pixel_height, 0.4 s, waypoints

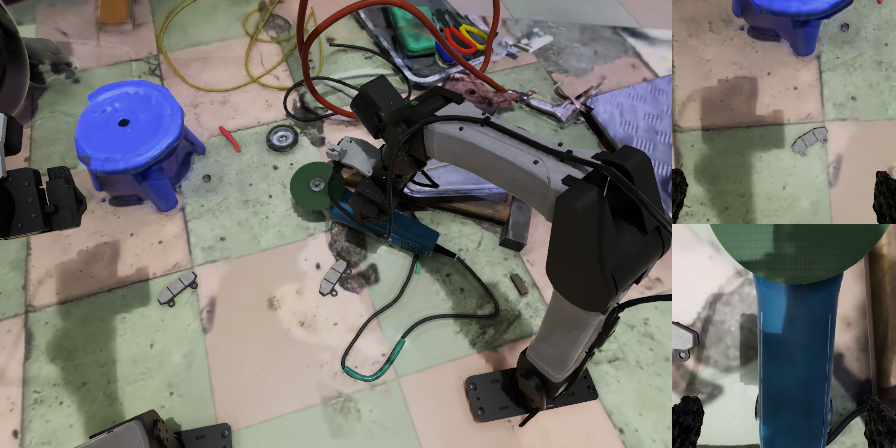R 60 659 395, -21 97 9, 45 2 89, 80. L -356 453 258, -8 88 47, 98 -2 20, 94. Camera 772, 0 88 47, 100 1 0

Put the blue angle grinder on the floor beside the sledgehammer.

R369214045501498501499
